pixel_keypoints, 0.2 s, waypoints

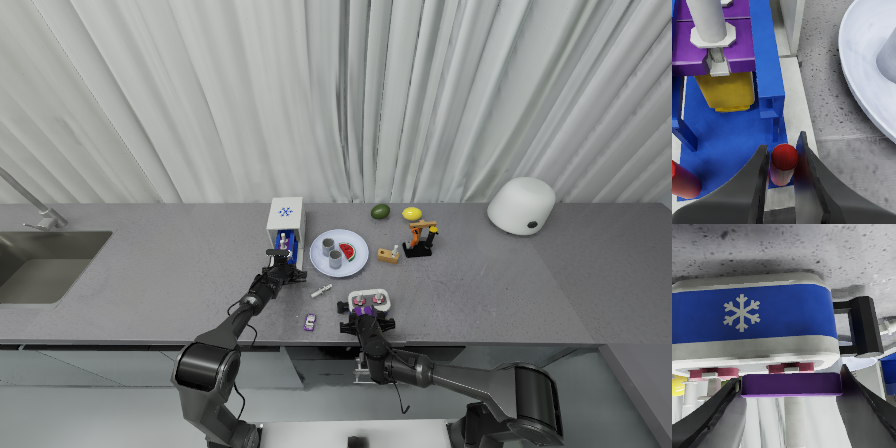R 79 257 761, -8 -16 98, -100 5 -7, 49. L -157 154 920, 12 -7 99, 99 9 -12, 14. Camera 822, -2 -68 -73

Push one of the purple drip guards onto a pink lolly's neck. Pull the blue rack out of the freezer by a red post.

R536667502532629499522630503 L444579502458567503453567501
